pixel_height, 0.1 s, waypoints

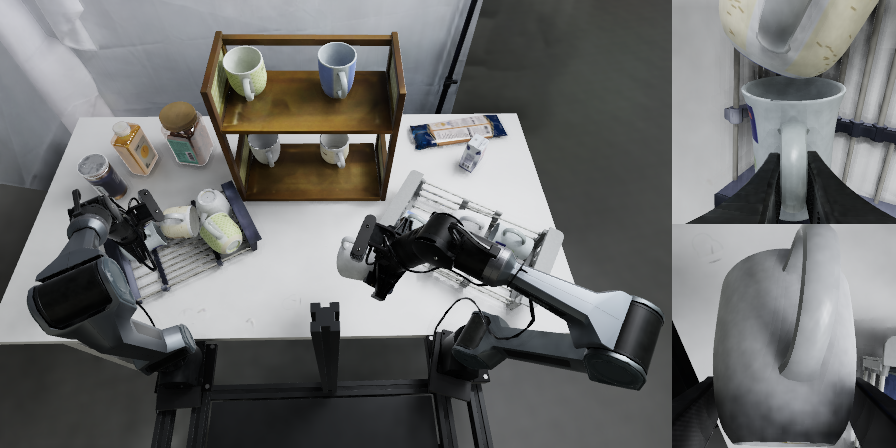R 84 703 308, -31 92 23, 39 -9 92, 74. L -466 812 425, -14 95 29, 54 32 -78, 13. Camera 900, 0 87 49, 100 0 0

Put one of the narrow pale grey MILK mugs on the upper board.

R377263196501500500460 L132230135499499499487
